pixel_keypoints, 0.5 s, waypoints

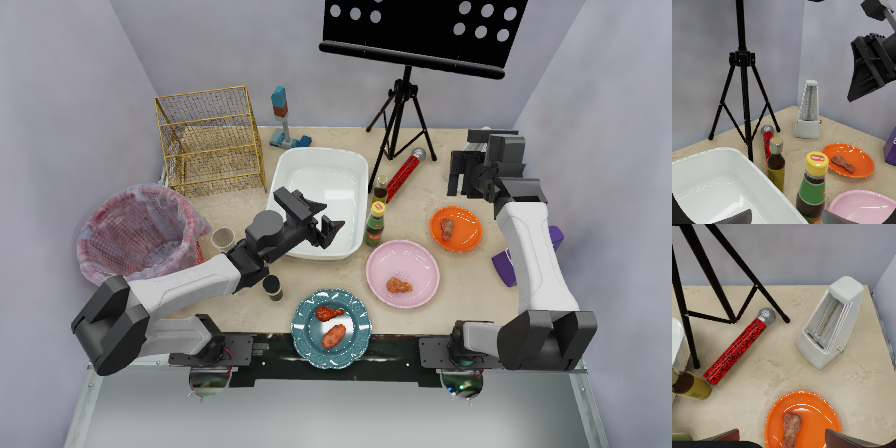R 310 -88 879, 0 -32 95, 100 1 0, 74. L -9 -18 872, 74 -53 41, 67 62 -40, 62. Camera 954, 0 -49 -87

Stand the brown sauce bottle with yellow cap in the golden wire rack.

L471546537521525535502493530
